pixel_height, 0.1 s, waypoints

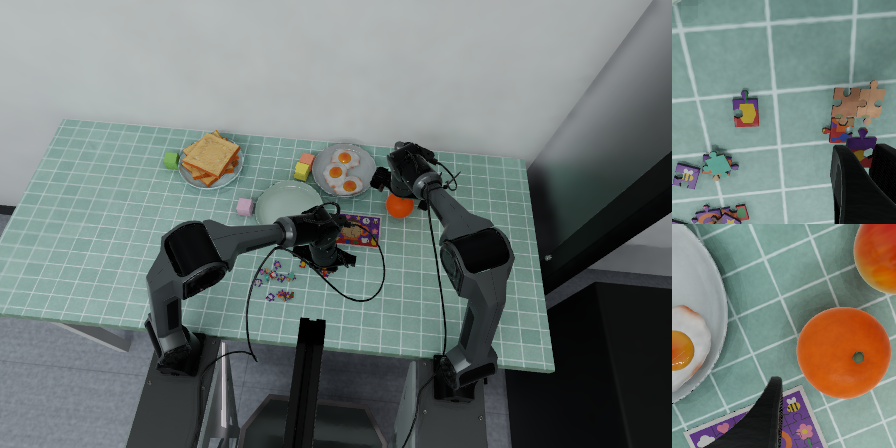R 180 878 543, 12 97 22, 88 0 -48, 99. L -10 934 371, 2 100 0, 98 -2 -18, 14. Camera 979, 2 89 46, 100 -2 0

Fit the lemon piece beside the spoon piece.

R402196101499501501501 L323270029500501501498
